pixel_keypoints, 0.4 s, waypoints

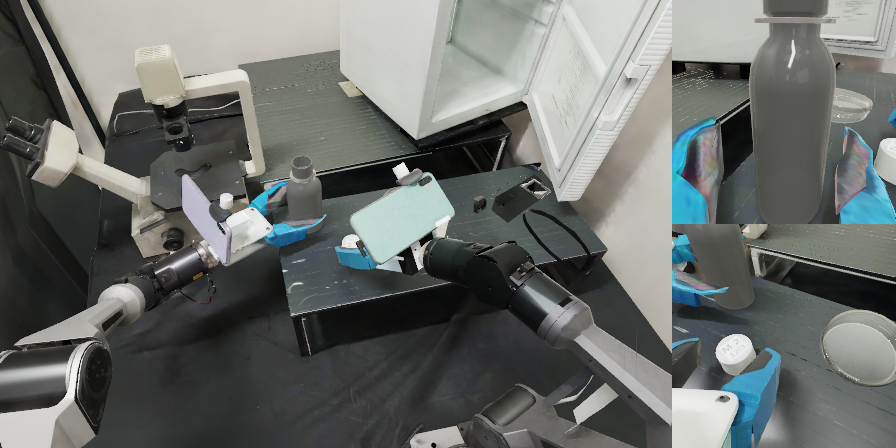R 42 38 759, -48 -11 87, 81 -45 39, 63. L -53 -40 803, 81 -45 39, 59 59 -54, 74. Camera 776, -1 -66 -75

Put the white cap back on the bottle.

R558553535503547534535520527 L416512500485488503459449497
